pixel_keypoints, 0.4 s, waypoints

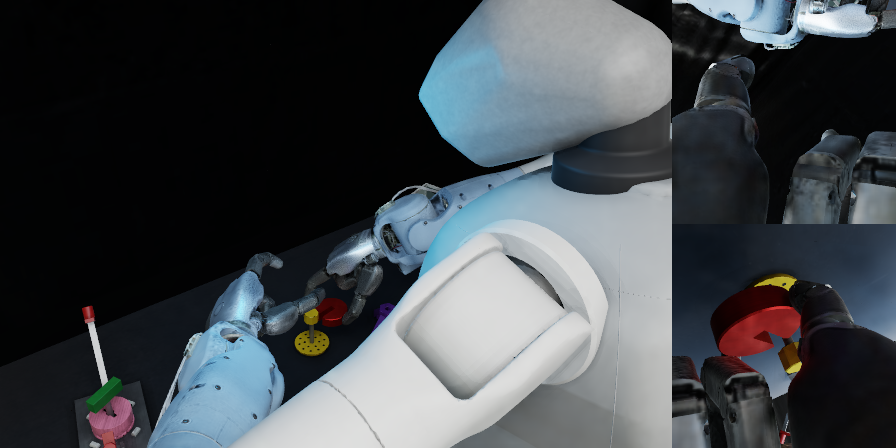R -4 157 1123, -21 93 31, 79 35 -51, 56, tips -60 -60 201, -58 -127 201, -27 -76 98, -7 -80 92, 11 -87 83. L -59 91 892, 62 -4 78, -72 -41 56, 75, tips -59 54 199, -59 142 200, -22 76 100, -3 78 94, 16 85 83. Camera 797, 0 -84 -55

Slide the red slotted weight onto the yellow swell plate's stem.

R507559507481637502506658509t500500500i500500500m500500500l500500500 L397611500437571501484619499t500501500i500499500m500500500r500500500l500500500
